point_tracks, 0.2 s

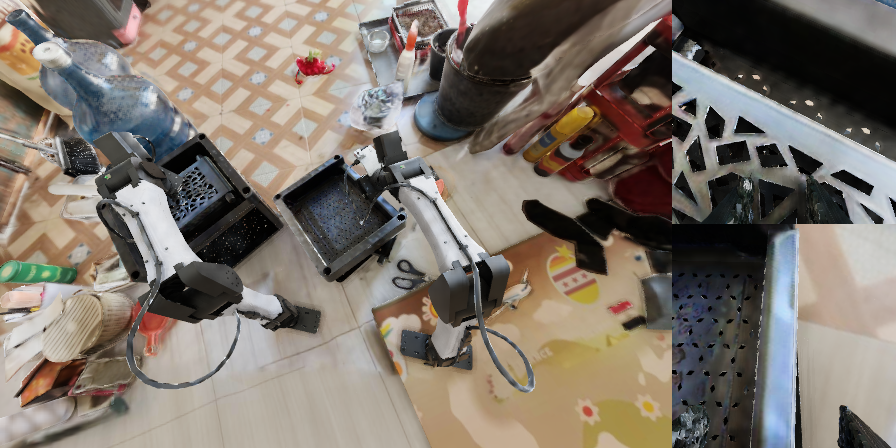R 102 -134 691, -23 -11 97, 80 -59 13, 66. L -483 -84 613, -52 5 85, 37 -89 27, 27. Camera 777, -10 -33 -94
0: (385.0, 178.5, 0.575)
1: (357.3, 189.7, 0.685)
2: (378.5, 174.4, 0.696)
10: (157.0, 186.1, 0.510)
11: (169.7, 187.3, 0.619)
12: (159.9, 201.6, 0.606)

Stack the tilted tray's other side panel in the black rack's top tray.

0: (384.7, 180.2, 0.581)
1: (357.5, 190.9, 0.692)
2: (378.6, 175.7, 0.702)
10: (157.3, 186.4, 0.509)
11: (171.8, 186.0, 0.620)
12: (159.1, 204.2, 0.603)
